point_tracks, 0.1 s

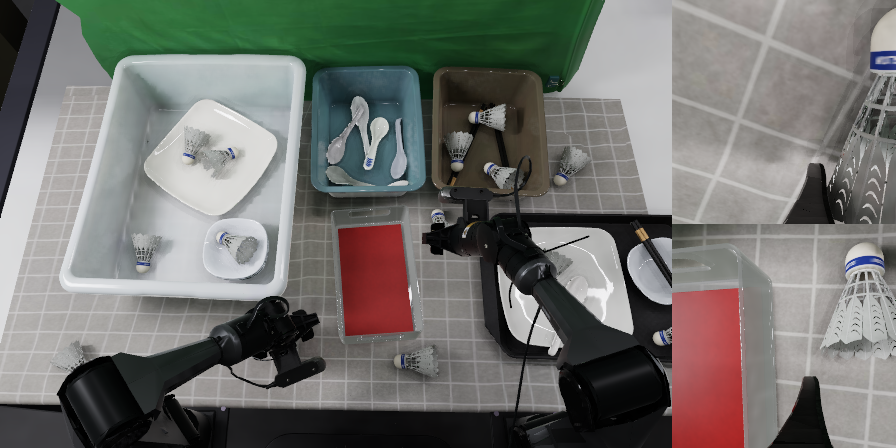R 211 28 986, -16 3 99, 99 3 16, 57. L -100 212 986, -3 29 96, -93 34 -13, 60. Camera 1016, -4 -38 -92
0: (475.9, 238.5, 0.868)
1: (429.1, 238.4, 0.980)
2: (468.3, 239.4, 0.992)
10: (277.3, 331.5, 0.871)
11: (262.1, 345.3, 0.981)
12: (302.4, 329.4, 0.991)

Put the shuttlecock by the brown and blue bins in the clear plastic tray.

0: (476.0, 238.5, 0.868)
1: (429.5, 238.3, 0.980)
2: (468.3, 239.3, 0.992)
10: (264.8, 335.1, 0.837)
11: (260.8, 342.6, 0.955)
12: (300.1, 325.6, 0.954)
